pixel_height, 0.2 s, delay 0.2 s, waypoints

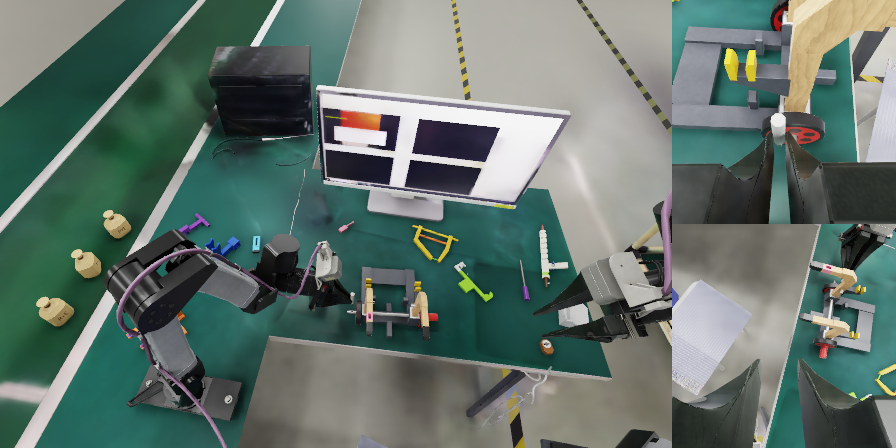R 287 487 203, -85 53 -2, -13 -17 98, 27. L 27 791 390, 96 27 -4, -3 -4 -100, 8. Camera 869, 0 79 61, 100 0 0

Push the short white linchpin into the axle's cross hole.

R547323382500501500499 L349301079497503500492
